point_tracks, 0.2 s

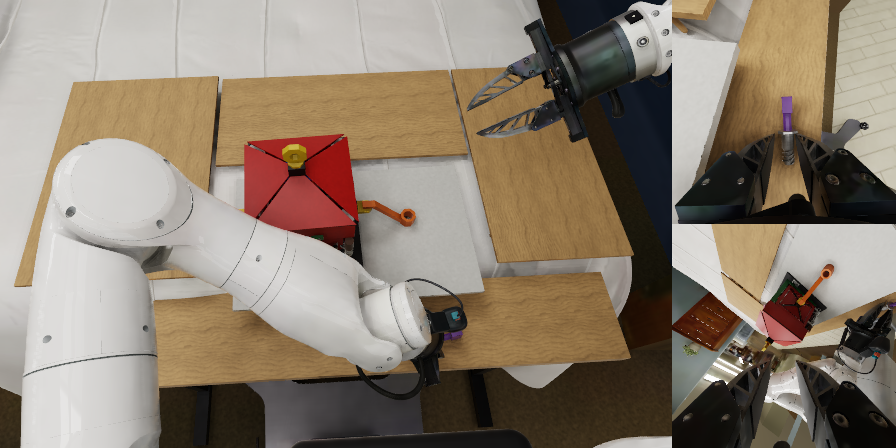R 187 -135 531, -84 33 42, 41 91 11, 29. L 161 198 720, 43 30 85, 23 88 -43, 25. Camera 735, 0 -44 -90
0: (589.3, 70.3, 0.481)
1: (477.3, 98.2, 0.529)
2: (491.8, 134.6, 0.534)
10: (410.6, 334.4, 0.618)
11: (434.7, 353.4, 0.710)
12: (426.1, 327.2, 0.730)

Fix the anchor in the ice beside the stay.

0: (589.3, 70.3, 0.481)
1: (477.4, 98.4, 0.529)
2: (491.5, 134.2, 0.534)
10: (411.3, 335.0, 0.622)
11: (435.0, 352.8, 0.715)
12: (427.1, 328.6, 0.733)
